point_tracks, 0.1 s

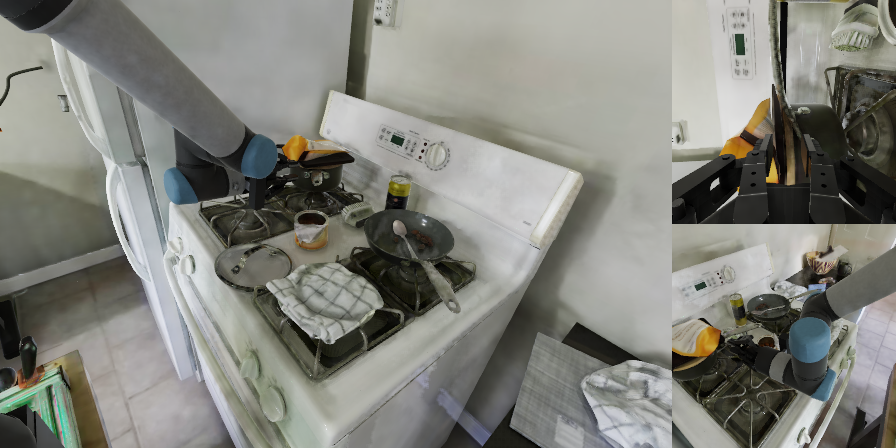R -116 -138 849, 71 -22 67, -17 87 46, 27. Camera 492, 7 -84 -54
0: (250.8, 176.7, 0.769)
1: (292.4, 162.3, 0.838)
2: (290.6, 179.3, 0.860)

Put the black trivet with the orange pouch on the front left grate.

0: (264.4, 173.8, 0.790)
1: (304.0, 160.1, 0.860)
2: (301.9, 176.7, 0.881)
